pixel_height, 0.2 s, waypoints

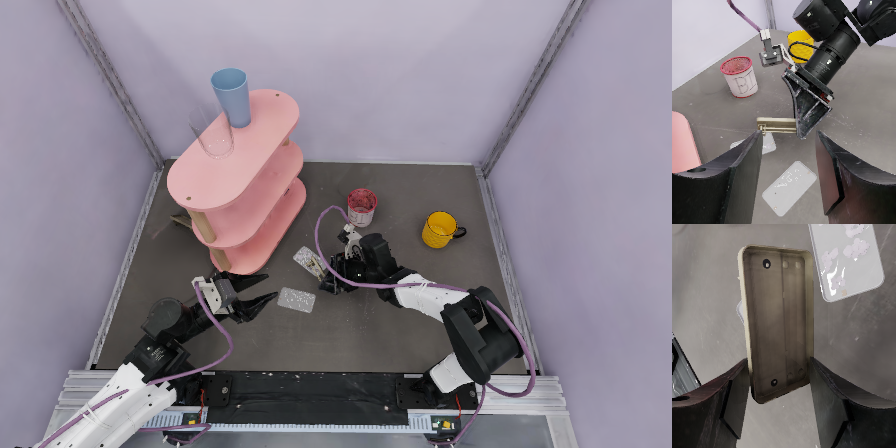R -4 902 371, -78 54 30, 61 62 49, 47. L -136 732 292, 85 -7 52, 52 10 -85, 40. Camera 973, 2 85 53, 100 -2 0

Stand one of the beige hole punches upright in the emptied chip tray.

R311283157478500548478 L273282236506499498499
